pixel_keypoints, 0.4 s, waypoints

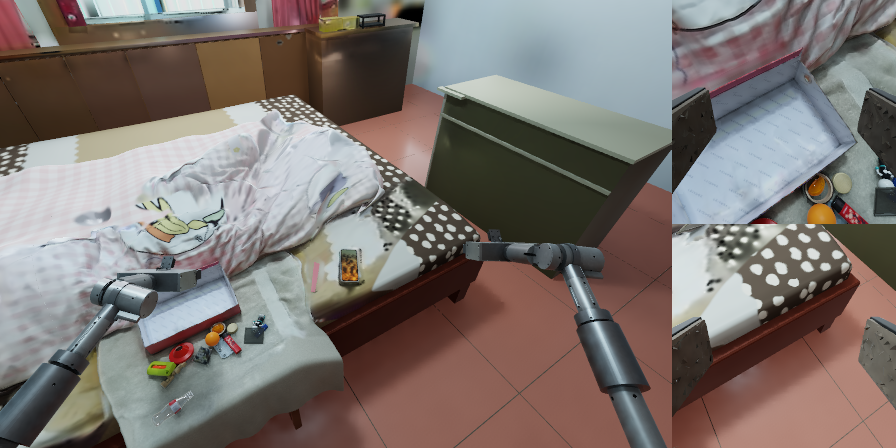R 415 72 916, 1 3 100, 100 2 -1, 78. L -430 142 899, 2 4 100, 100 0 -2, 78. Base. Head 0 41. Camera 926, 0 -76 -65

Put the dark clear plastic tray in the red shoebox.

R665541500627537500661538500 L324583500365575500331575500 B520504481
